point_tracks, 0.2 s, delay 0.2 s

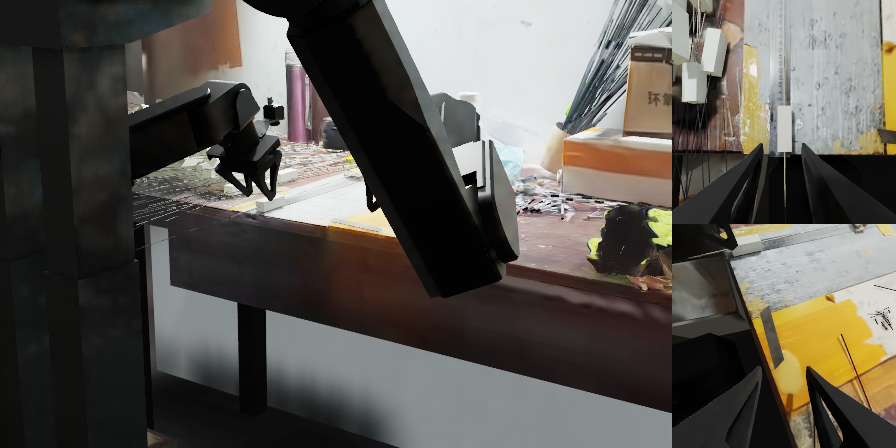R 74 -35 1387, -28 63 73, 83 -23 51, 49. L -122 -53 1516, 24 76 60, 83 15 -53, 43. Camera 384, 1 -97 -26
0: (414.4, 143.1, 1.300)
1: (367.4, 205.3, 1.369)
2: (405.3, 195.1, 1.404)
10: (236.0, 128.6, 1.444)
11: (275.0, 193.6, 1.499)
12: (243.7, 188.3, 1.533)

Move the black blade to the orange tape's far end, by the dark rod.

0: (401.3, 141.9, 1.334)
1: (354.3, 207.4, 1.389)
2: (385.3, 198.7, 1.430)
10: (231.3, 105.5, 1.430)
11: (276.0, 171.1, 1.484)
12: (236.2, 164.8, 1.526)
